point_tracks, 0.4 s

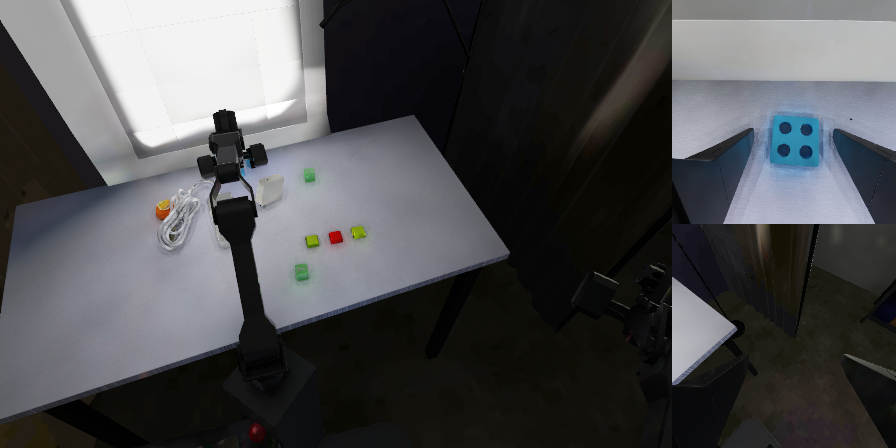R 475 133 651, 43 -7 90, 82 43 -36, 86. L -301 -169 1219, -19 8 98, 94 -27 21, 73. Camera 864, 0 -63 -78
0: (656.2, 331.4, 0.543)
1: (600.8, 291.5, 0.670)
2: (673.9, 325.6, 0.632)
10: (232.4, 157.5, 1.101)
11: (249.9, 163.4, 1.228)
12: (218.8, 170.8, 1.209)

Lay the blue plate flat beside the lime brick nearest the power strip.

0: (656.4, 331.5, 0.543)
1: (600.8, 291.5, 0.670)
2: (673.9, 325.5, 0.632)
10: (232.4, 158.5, 1.105)
11: (249.9, 164.1, 1.232)
12: (218.7, 171.9, 1.212)
